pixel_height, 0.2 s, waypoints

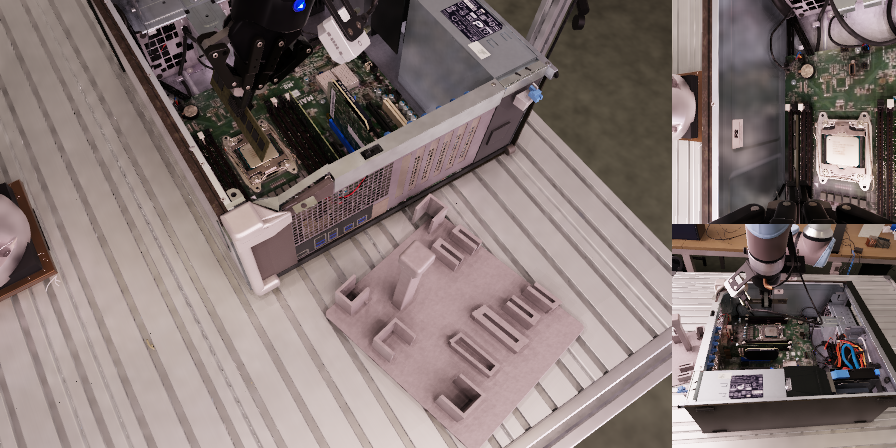R -104 461 386, -36 91 -22, 77 42 48, 3. Camera 617, 0 89 45, 100 -1 0

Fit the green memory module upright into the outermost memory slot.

R225150083492500511497
